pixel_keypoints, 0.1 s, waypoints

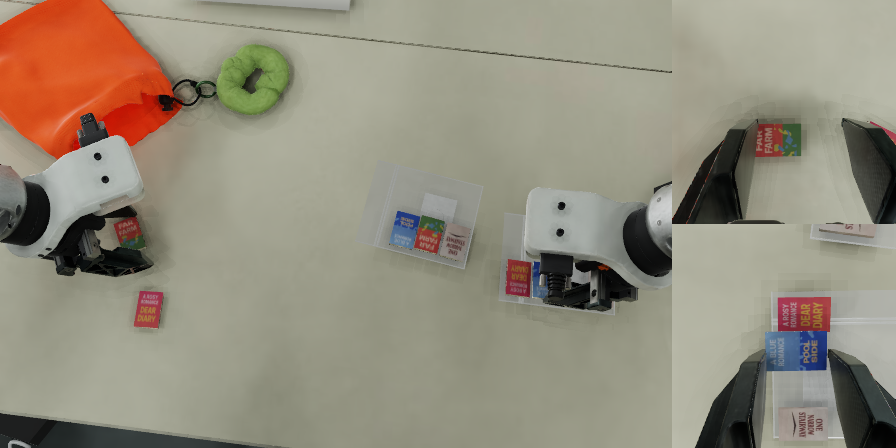R 183 46 686, -43 31 85, 13 -91 39, 31. L -171 10 706, 53 16 83, 36 84 -40, 46. Camera 689, 0 -36 -93

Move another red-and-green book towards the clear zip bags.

R828524507718616511720551503 L180478503304561512280456507
